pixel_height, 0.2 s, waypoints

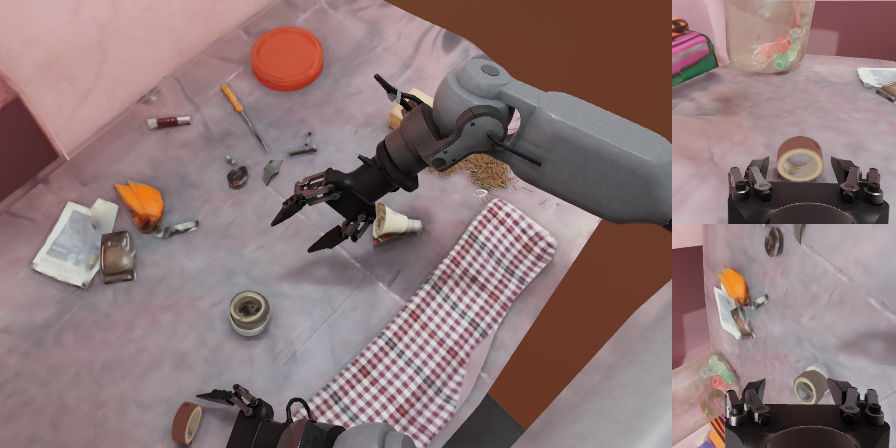R -57 855 413, -74 63 -25, 68 70 -22, 72. L -191 936 174, -84 49 25, 28 -1 96, 71. Camera 968, 0 89 45, 100 0 0

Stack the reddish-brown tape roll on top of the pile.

R308230112515493504501 L192424031500500500501
